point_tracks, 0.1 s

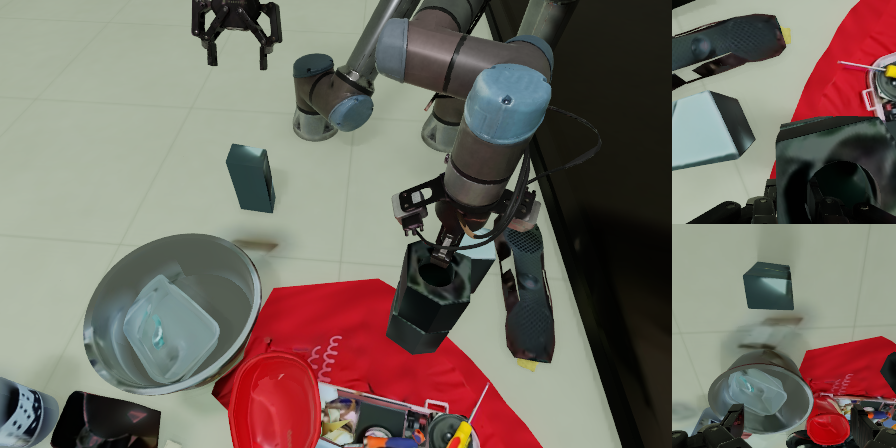R -174 -277 657, -7 91 41, 99 12 -9, 88. L 179 52 622, 0 60 80, -47 71 -53, 27. Camera 781, 0 -59 -80
0: (235.7, -10.4, 0.607)
1: (209.4, 66.1, 0.662)
2: (267.7, 71.1, 0.652)
10: (461.3, 209.9, 0.526)
11: (437.4, 265.4, 0.609)
12: (446.5, 244.2, 0.634)

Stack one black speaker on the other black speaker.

10: (460.0, 213.4, 0.531)
11: (433.6, 274.2, 0.608)
12: (448.1, 240.4, 0.647)
